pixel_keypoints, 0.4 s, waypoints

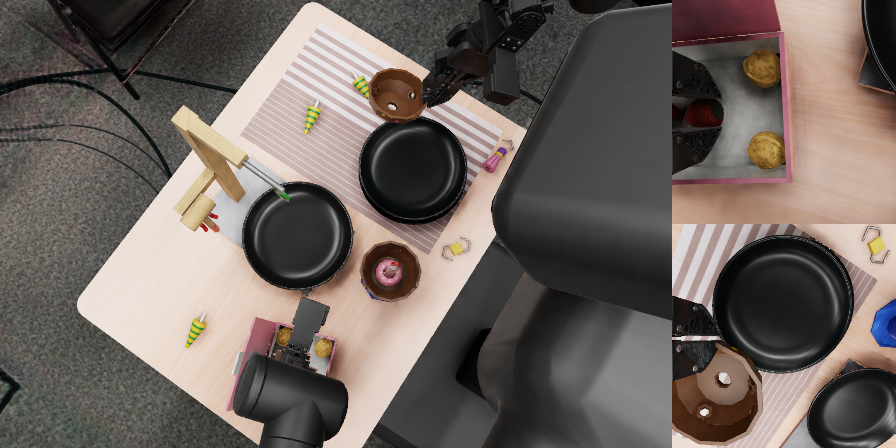R 159 -223 962, -37 37 85, -93 -18 -33, 5. L -73 270 997, 0 20 98, 94 32 -7, 27. Camera 1058, 0 -21 -98

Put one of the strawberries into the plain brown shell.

R629248500595314499585309501 L459722433473721442453710441
